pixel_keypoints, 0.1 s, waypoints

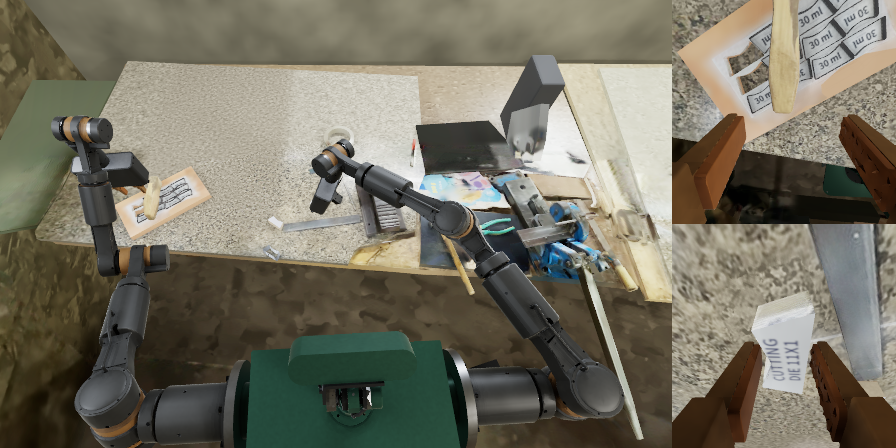R -52 -66 1108, -26 39 88, -30 84 -46, 22. L -561 -94 1014, 0 37 93, 100 -9 4, 44. Camera 996, 0 -48 -88

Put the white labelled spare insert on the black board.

R493438496484460495481473499 L274417500313448500286451500
